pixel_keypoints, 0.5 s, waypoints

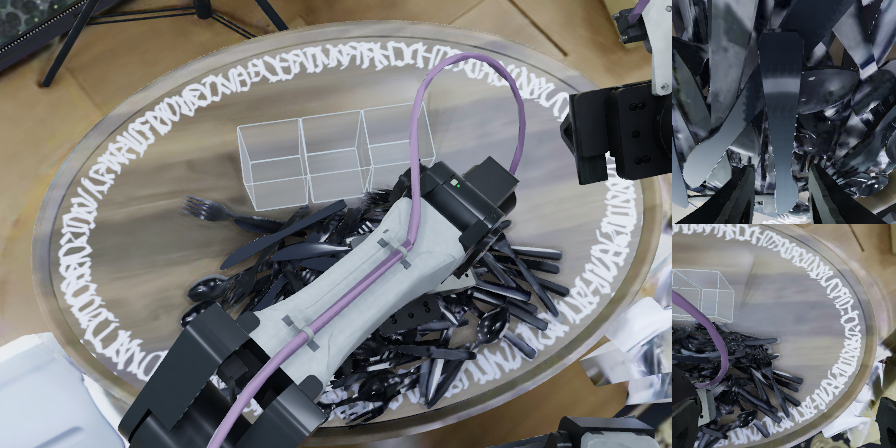R 240 -86 558, -10 -17 98, 98 -20 7, 90. L 38 83 749, -24 34 91, 34 91 -25, 27. Camera 805, 0 -33 -95

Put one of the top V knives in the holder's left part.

L565576527539644525526592523
